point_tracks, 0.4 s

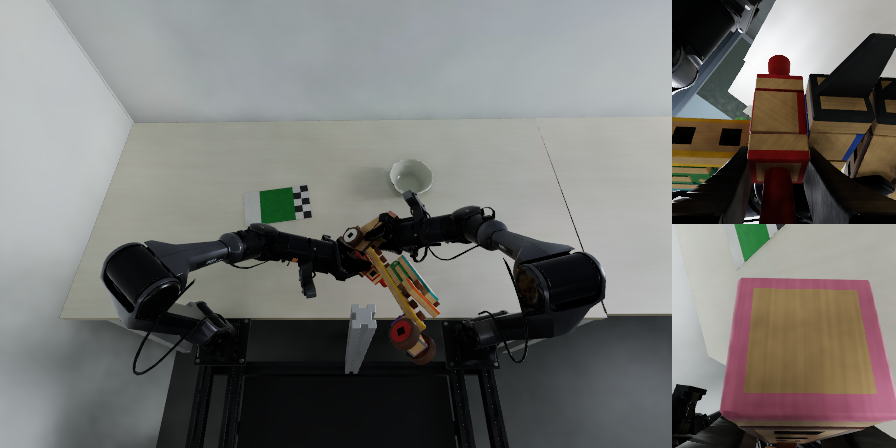R 93 39 869, -80 17 58, 56 55 62, 31. L 57 84 794, 92 20 34, -23 -42 88, 30. Camera 934, 0 -48 -88
0: (420.0, 232.6, 0.800)
1: (368.8, 234.5, 0.853)
2: (379.2, 245.5, 0.885)
10: (311.0, 252.4, 0.754)
11: (358.4, 256.1, 0.816)
12: (365.0, 267.8, 0.772)

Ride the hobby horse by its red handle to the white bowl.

0: (420.0, 236.1, 0.785)
1: (373.3, 240.3, 0.857)
2: (377.8, 244.9, 0.868)
10: (310.4, 252.1, 0.758)
11: (358.8, 258.7, 0.810)
12: (361.7, 263.2, 0.793)
